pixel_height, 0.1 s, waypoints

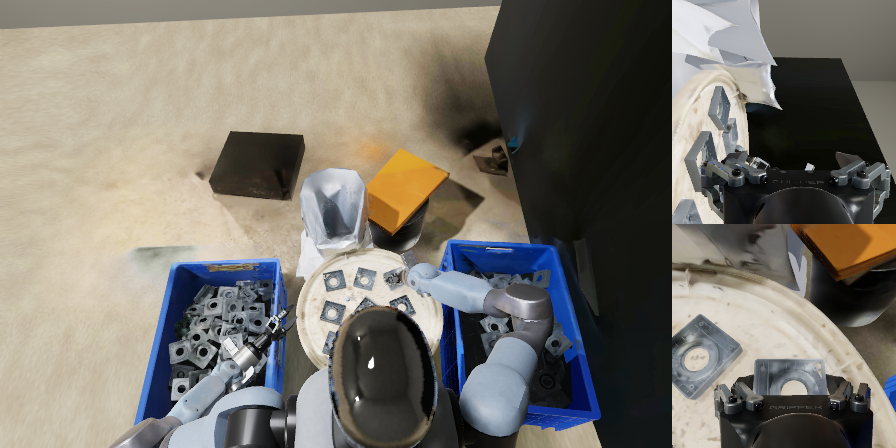R 191 1388 703, -19 86 47, 93 1 37, 81. L -170 1236 499, 68 -1 73, 0 -100 -1, 103. Camera 1399, -2 82 57, 100 3 0

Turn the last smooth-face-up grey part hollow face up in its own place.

R395276010500500500459 L295310164499500501501
